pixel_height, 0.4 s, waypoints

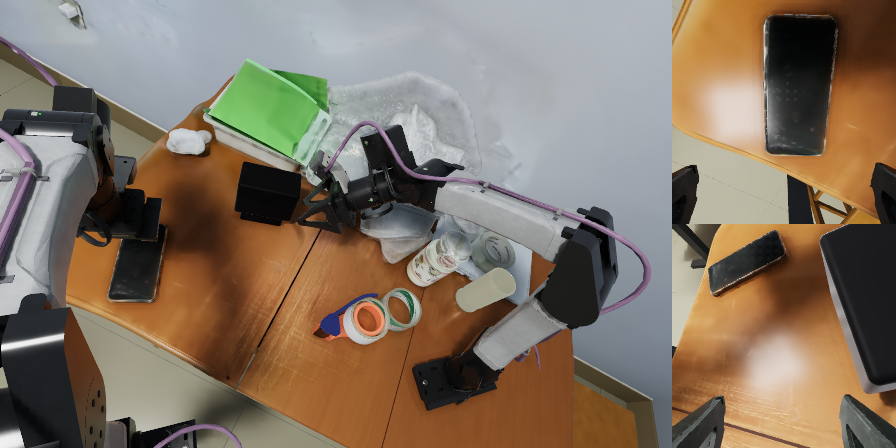R 125 549 370, -76 65 -8, 19 33 92, 59. L -179 560 275, -1 99 13, 99 0 12, 90. Camera 711, 27 81 52, 95 -32 0

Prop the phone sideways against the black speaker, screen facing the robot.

R316218194480522544497 L135242069485503499500
